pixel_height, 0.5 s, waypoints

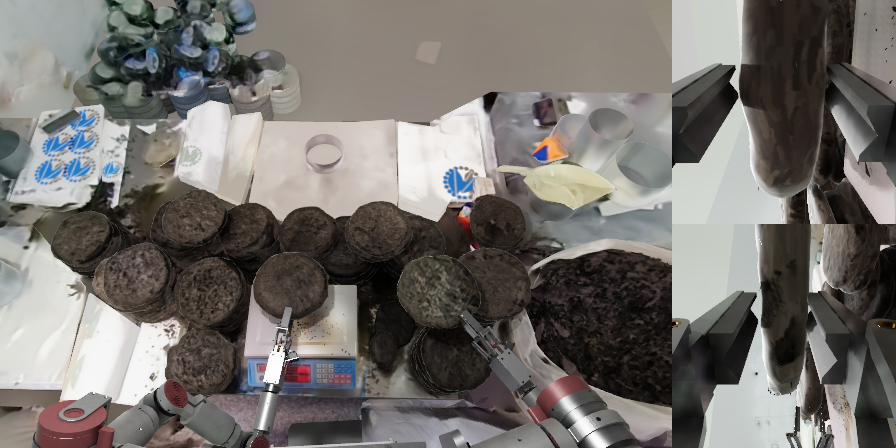R 328 1125 319, -56 7 82, 4 100 -6, 28. L -147 1220 360, 16 8 98, -1 100 -8, 50. Camera 1502, -1 88 47, 100 1 0

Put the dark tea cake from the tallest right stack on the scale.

R400326349497495497472 L277279293498485500460
